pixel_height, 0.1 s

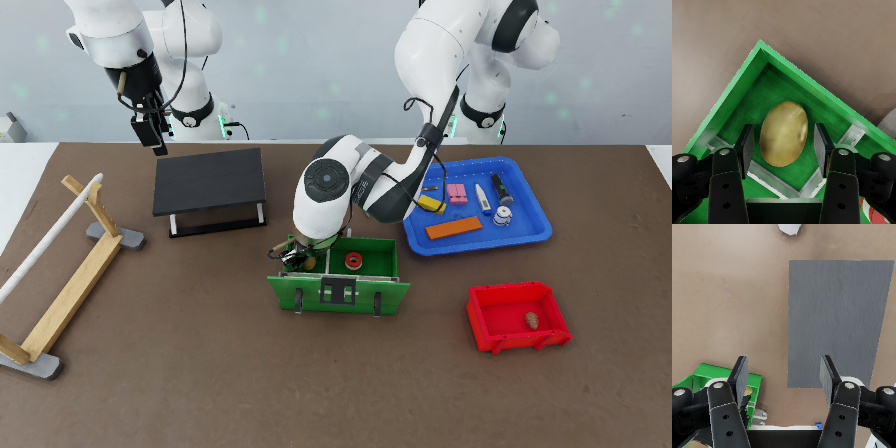R -305 548 594, 2 100 -2, -18 3 98, 60. L -53 829 520, -12 97 20, 84 -1 55, 49. Camera 847, 1 80 60, 100 -1 0

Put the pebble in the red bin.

R162140299500500500501 L308260018500500500497
